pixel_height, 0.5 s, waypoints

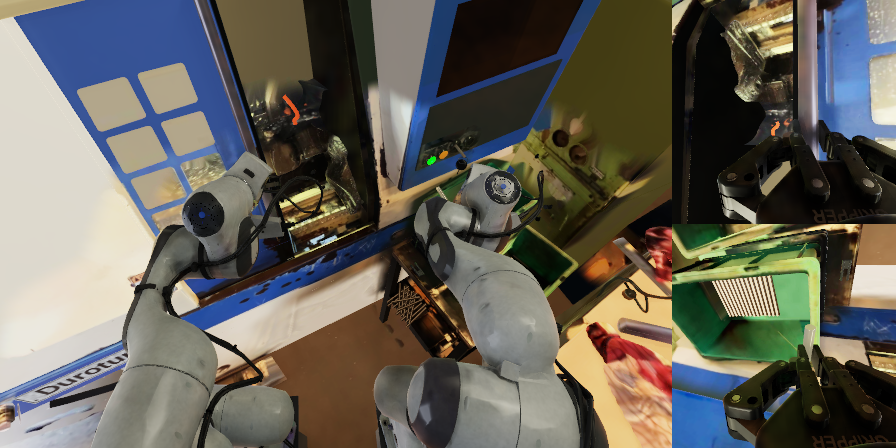R 313 843 594, 5 89 46, -90 24 -37, 11. L -206 682 584, 6 65 76, -99 13 -3, 24. Camera 1164, -2 83 55, 100 3 0

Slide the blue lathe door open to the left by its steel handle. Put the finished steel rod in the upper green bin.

R478203307485494497489 L221196482499496501476
